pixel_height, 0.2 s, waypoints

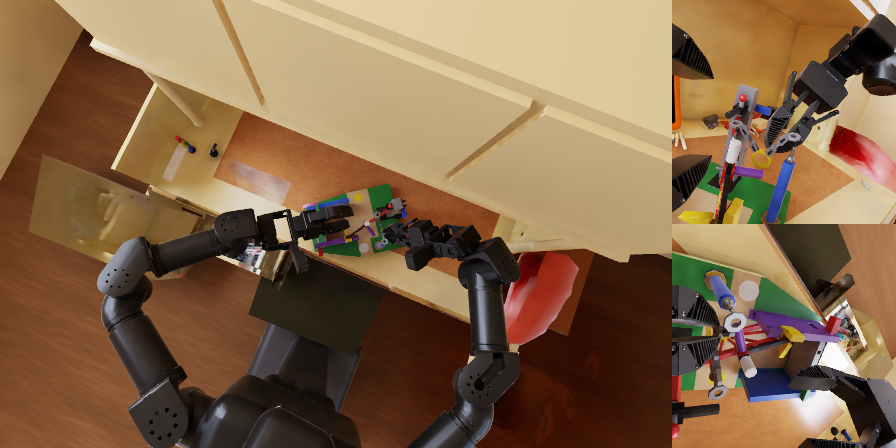R 160 980 88, -64 75 16, -29 -43 86, 9. L 44 933 127, 95 22 21, -14 93 -33, 69. Camera 1126, 0 99 12, 100 0 0

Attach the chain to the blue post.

R388233146500500500491 L352213196504501503501
